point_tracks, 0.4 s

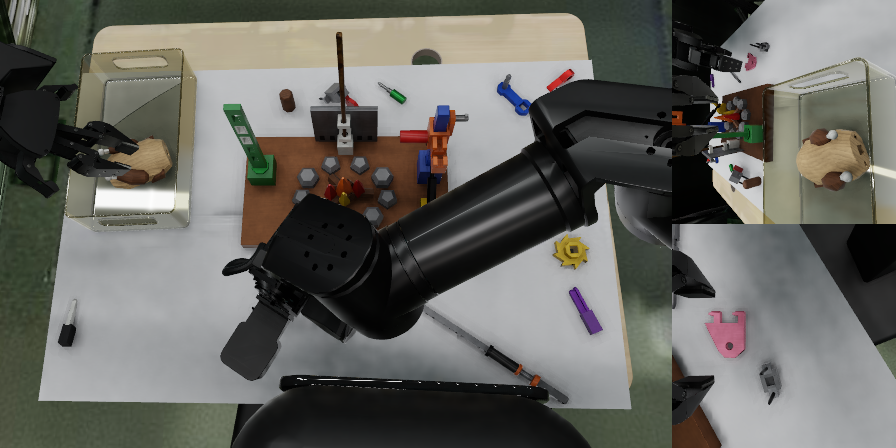R -26 90 781, 5 27 96, -85 -50 19, 72. L -263 -81 718, 75 22 62, 4 -95 29, 21. Camera 821, -6 -29 -96
0: (307.5, 275.1, 0.666)
1: (345.9, 309.7, 0.773)
2: (288.0, 274.0, 0.790)
10: (13.9, 125.5, 0.644)
11: (123.6, 142.1, 0.724)
12: (118.5, 173.3, 0.712)

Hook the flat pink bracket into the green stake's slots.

0: (305.5, 281.7, 0.673)
1: (344.2, 316.5, 0.779)
2: (286.9, 281.0, 0.797)
10: (14.0, 125.3, 0.644)
11: (123.8, 141.6, 0.724)
12: (118.6, 173.4, 0.712)
